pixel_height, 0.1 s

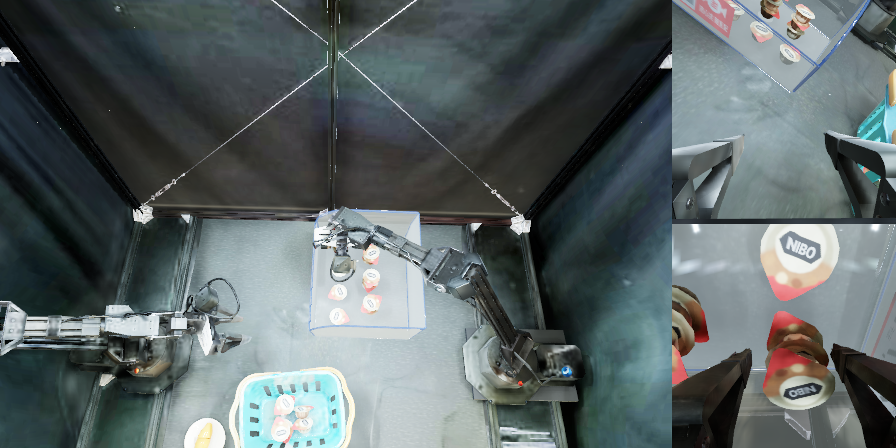R 34 1198 543, 1 100 9, -100 0 1, 61. L -220 1123 276, 84 53 13, 40 -43 -81, 62. Camera 1238, 1 89 46, 100 -1 0

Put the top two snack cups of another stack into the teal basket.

R341246040500500500501 L242328115
